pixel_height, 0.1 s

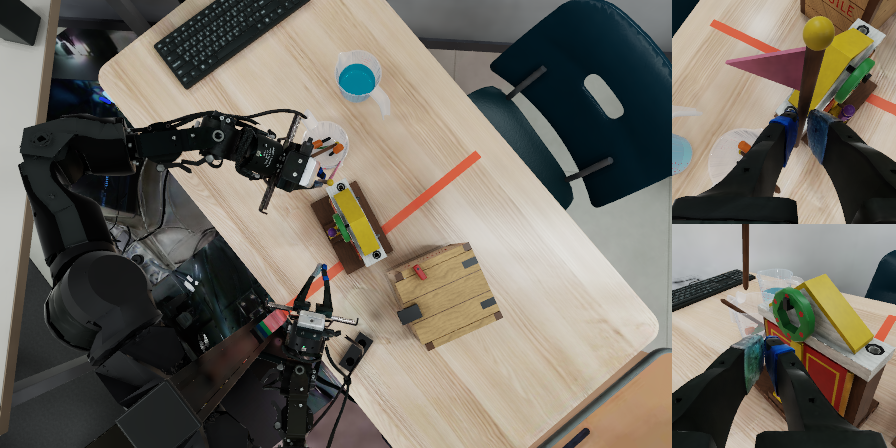R -26 904 -19, 21 1 98, 98 5 -21, 0. L -26 842 128, 72 65 -22, -36 10 -93, 7. Camera 1074, 0 100 6, 100 0 0

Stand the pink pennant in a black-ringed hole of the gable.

R322267170500500500500 L330179236489495488493
